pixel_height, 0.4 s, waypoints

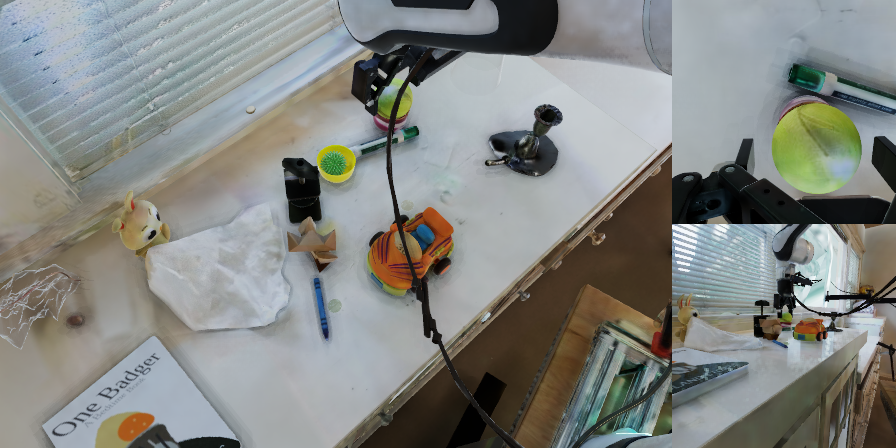R 86 610 534, 2 100 -2, -76 0 -65, 85. Camera 666, 0 89 46, 100 0 0

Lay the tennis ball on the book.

R393099054502500502501
